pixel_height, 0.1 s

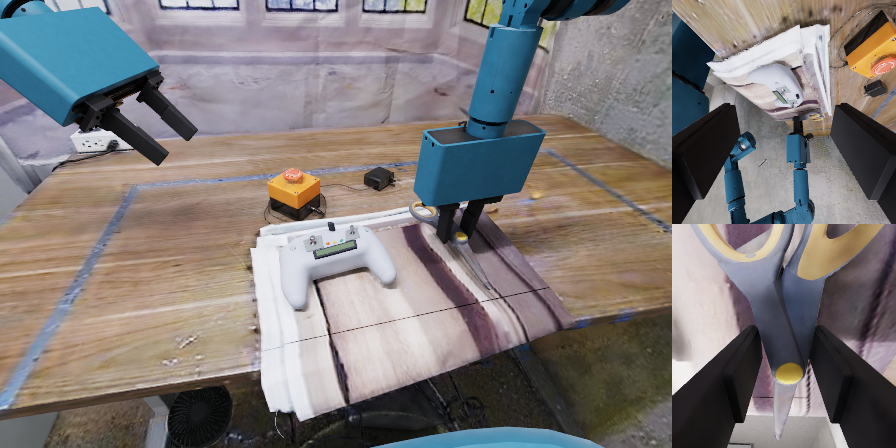R 178 307 365, 1 100 0, 97 -1 25, 30. L -204 167 373, 66 74 -11, 16 0 99, 60. Base. Head -10 39. Camera 386, 0 63 78, 100 0 0

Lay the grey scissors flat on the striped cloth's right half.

R453234071500500500470 L170139219500500500501 B500500500 E500500
